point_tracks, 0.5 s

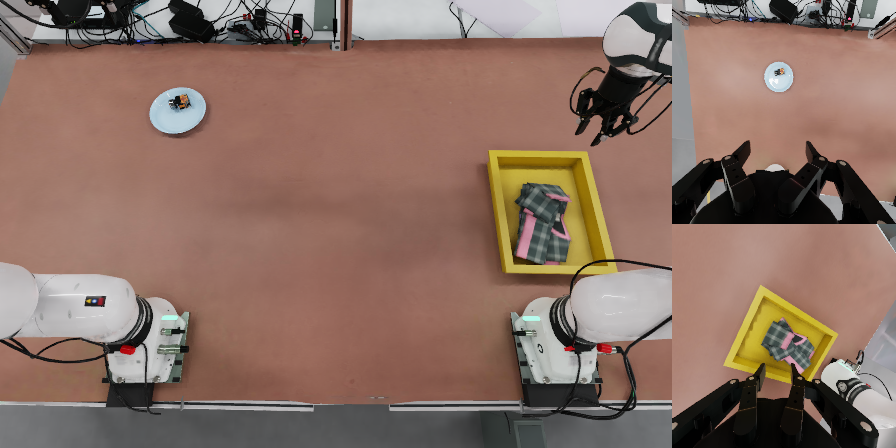R 615 -215 903, 2 61 79, 44 71 -55, 43. L -467 -382 704, -2 38 92, 100 -8 5, 89. Camera 1038, -1 -36 -93
0: (617.2, 91.8, 0.808)
1: (578.1, 128.3, 0.921)
2: (599.3, 143.4, 0.886)
10: (45.3, -43.4, 0.593)
11: (119.5, 21.3, 0.707)
12: (60.4, 24.4, 0.701)

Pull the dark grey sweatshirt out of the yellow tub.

0: (601.6, 118.7, 0.868)
1: (570.4, 152.1, 0.978)
2: (585.0, 167.3, 0.937)
